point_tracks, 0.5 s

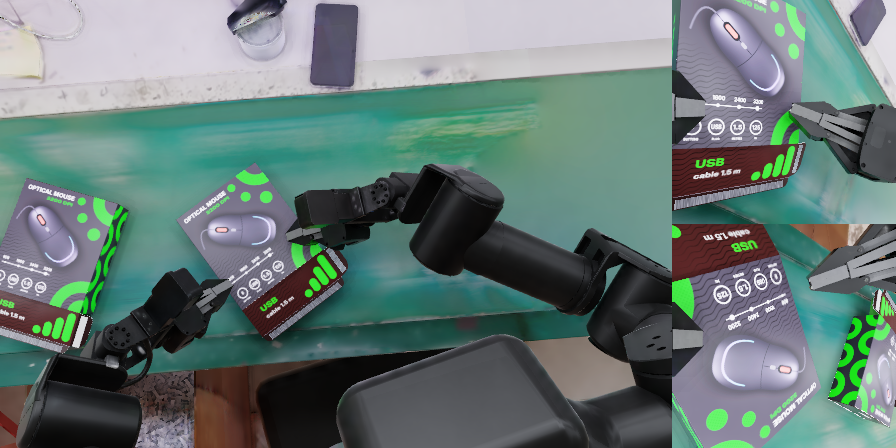R -58 17 1018, -70 27 66, -22 -96 16, 0. L -173 100 976, 54 -30 79, 64 76 -15, 0. Camera 1080, 0 -18 -98
0: (353.7, 213.1, 0.938)
1: (299.9, 240.8, 1.016)
2: (297.3, 228.4, 1.019)
10: (160.6, 324.2, 0.882)
11: (224.7, 295.6, 0.975)
12: (216.5, 285.4, 0.978)

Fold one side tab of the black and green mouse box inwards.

0: (354.7, 213.8, 0.941)
1: (301.5, 241.4, 1.020)
2: (298.9, 229.1, 1.023)
10: (158.9, 317.2, 0.877)
11: (223.5, 289.2, 0.970)
12: (215.3, 278.9, 0.973)
